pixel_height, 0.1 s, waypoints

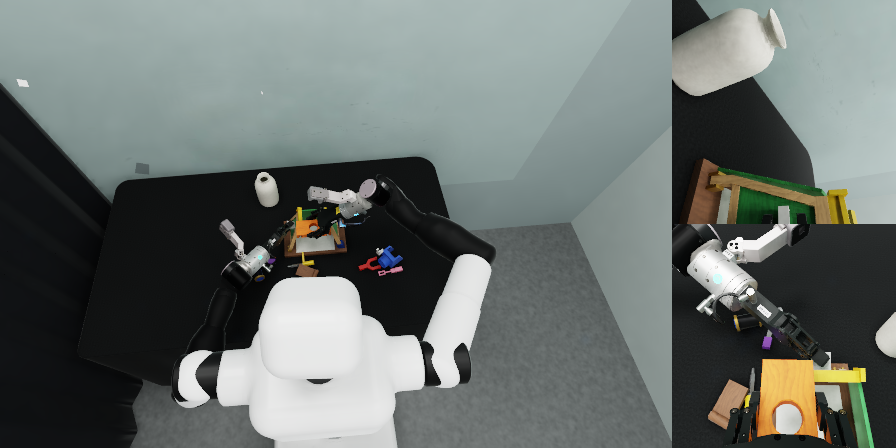R -84 1073 611, -76 64 -6, -9 -1 100, 52. L -161 1134 650, 54 22 82, 34 -94 3, 24. Camera 1238, 0 87 50, 100 0 0

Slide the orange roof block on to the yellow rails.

R310225165500499500459 L289226105500500500501
